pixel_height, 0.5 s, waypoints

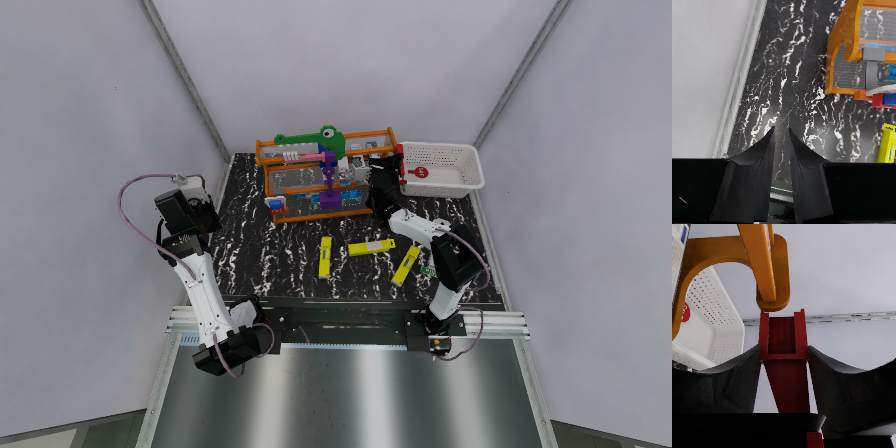R 201 673 622, 29 -3 96, 0 -100 -3, 49. L -374 678 409, -16 57 81, 98 0 20, 14. Camera 975, -1 87 49, 100 1 0

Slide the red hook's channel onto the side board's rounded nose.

R394160294498493500457 L214216296500501500501
